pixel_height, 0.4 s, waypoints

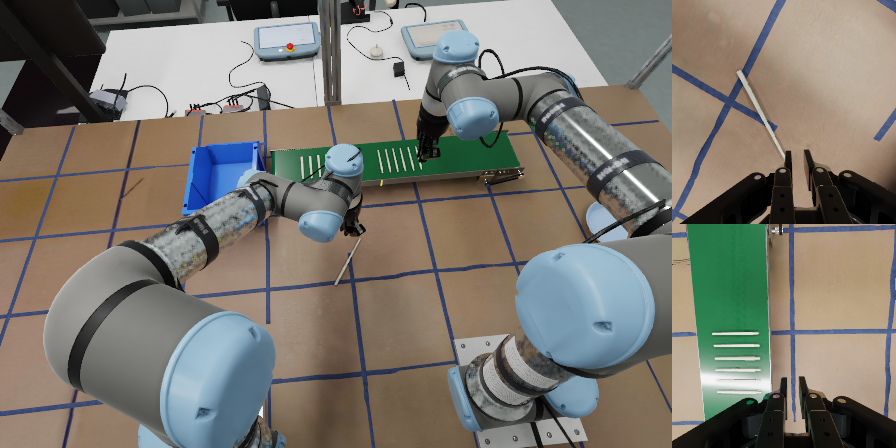R 216 718 577, 0 100 0, 10 0 -99, 15. L 10 846 425, -1 100 -1, -61 0 79, 16. Camera 946, -2 89 46, 100 2 0

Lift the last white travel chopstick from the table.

R422156228500500500499 L340272037500450500501
